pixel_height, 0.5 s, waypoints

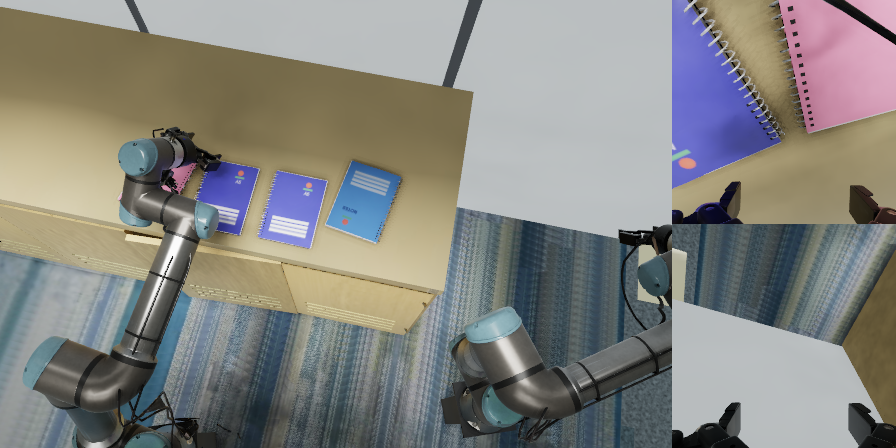R 783 1348 475, -7 88 48, -99 -2 -10, 88. L -344 1288 690, 25 81 52, -78 -15 61, 88. Camera 1753, 0 94 35, 100 0 0

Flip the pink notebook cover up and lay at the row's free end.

R636232405500500500501 L180134438483469490500
